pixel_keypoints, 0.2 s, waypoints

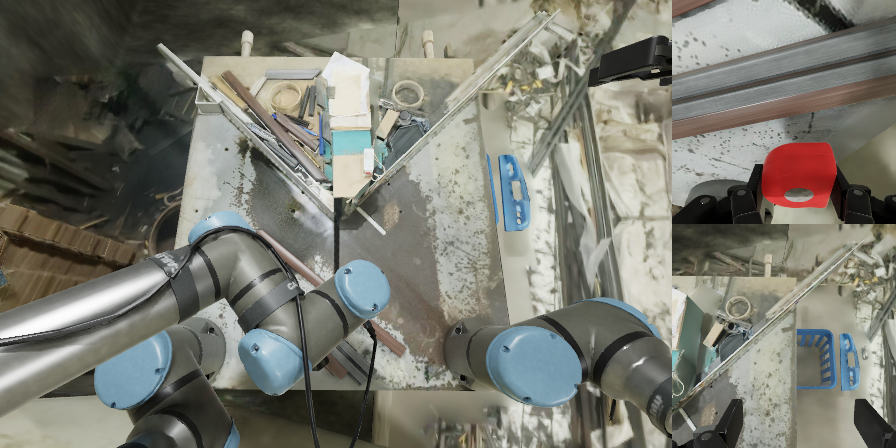R 374 -187 402, 0 -19 98, 100 -1 0, 88. L -97 242 631, -41 53 74, 56 79 -25, 54. Camera 744, -1 -29 -96

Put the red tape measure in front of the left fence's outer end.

L473653501457689509448667493
